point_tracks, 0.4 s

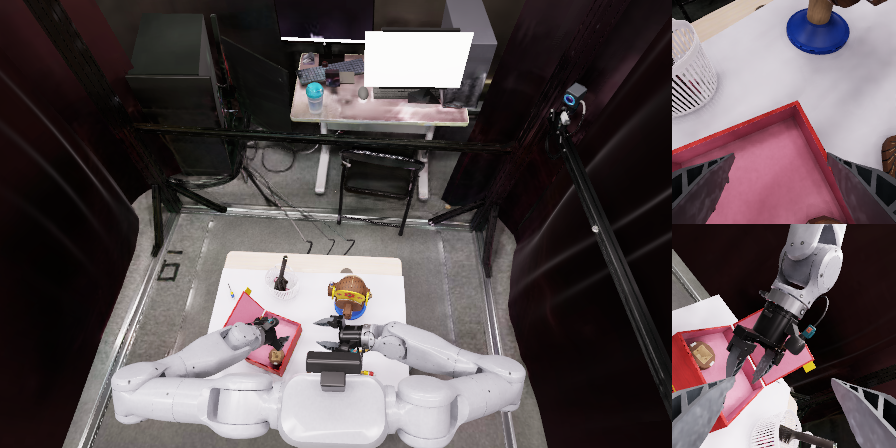R -59 355 1213, -96 -1 29, -11 -92 -38, 72. L -202 396 1376, 41 11 90, 70 59 -39, 69. Camera 1518, -1 -54 -84
0: (353.7, 336.8, 1.178)
1: (319.7, 344.3, 1.230)
2: (316.2, 321.6, 1.195)
10: (262.1, 336.7, 1.267)
11: (289.2, 339.9, 1.359)
12: (273.7, 323.0, 1.393)

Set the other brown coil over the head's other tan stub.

0: (353.7, 336.7, 1.178)
1: (319.6, 344.3, 1.230)
2: (316.1, 321.5, 1.195)
10: (260.4, 337.0, 1.259)
11: (284.5, 346.6, 1.347)
12: (273.0, 326.4, 1.385)
